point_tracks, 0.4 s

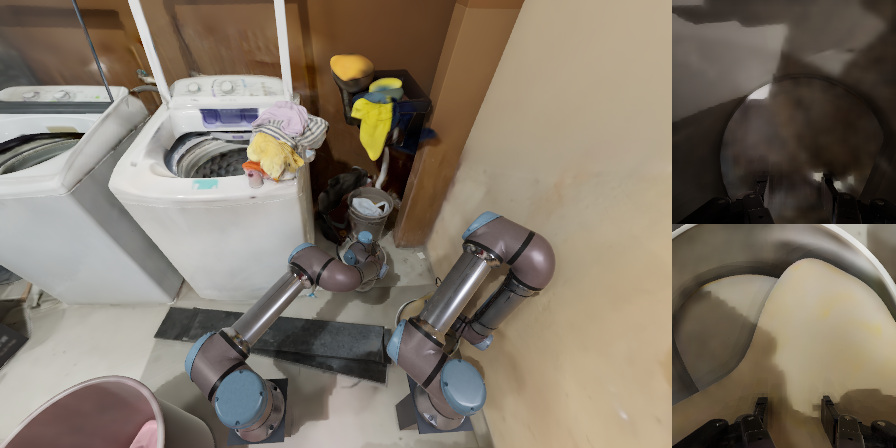R 484 470 1243, -1 68 73, 5 -73 68, 49. L 151 296 1522, -1 75 67, 98 14 -14, 49. Camera 1420, 1 -68 -73
0: (442.4, 309.0, 1.155)
1: (436.1, 326.8, 1.220)
2: (433.1, 312.8, 1.267)
10: (362.7, 260.2, 1.442)
11: (366.8, 274.2, 1.517)
12: (355.4, 272.2, 1.527)

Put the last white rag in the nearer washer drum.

0: (442.4, 309.0, 1.156)
1: (436.1, 326.9, 1.219)
2: (433.1, 312.7, 1.267)
10: (362.4, 263.4, 1.465)
11: (366.5, 276.9, 1.540)
12: (355.1, 275.0, 1.550)
